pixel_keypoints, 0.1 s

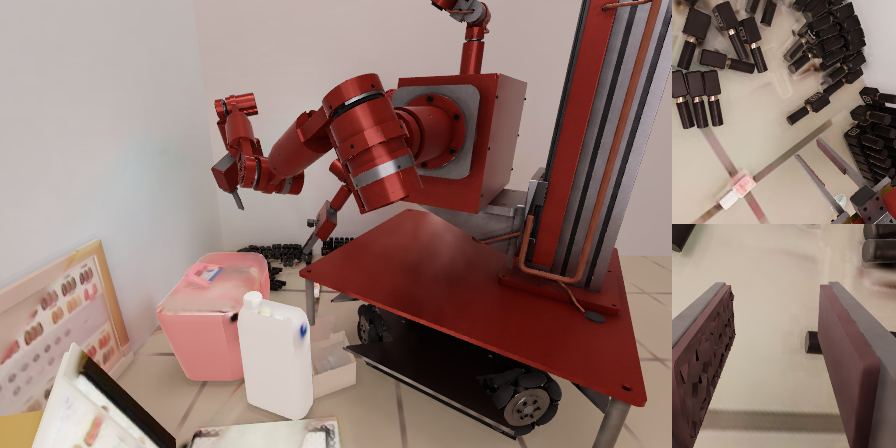R -104 86 1182, -53 76 37, -1 -44 90, 29. L -273 -91 1041, 4 63 77, 46 -70 55, 94. Camera 611, 0 -94 -34

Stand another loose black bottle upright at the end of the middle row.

R487502495467542498469535491 L405414500
